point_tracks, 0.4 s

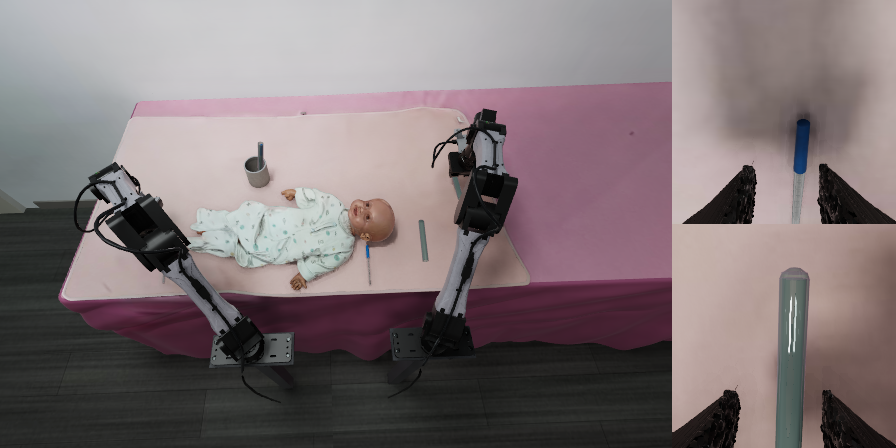R 388 -162 1122, 0 26 97, 100 -6 2, 42. L -515 47 1010, 0 63 78, 98 -15 12, 33. Camera 941, 0 -51 -86
0: (471.7, 156.5, 1.006)
1: (448.0, 173.8, 1.121)
2: (467.4, 172.7, 1.122)
10: (137.8, 213.1, 0.916)
11: (165.8, 238.9, 1.013)
12: (146.5, 241.8, 1.006)

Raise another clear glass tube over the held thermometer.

0: (468.8, 163.7, 1.039)
1: (446.0, 180.6, 1.153)
2: (464.8, 179.8, 1.154)
10: (145.1, 218.9, 0.953)
11: (173.3, 243.3, 1.047)
12: (154.7, 246.8, 1.042)
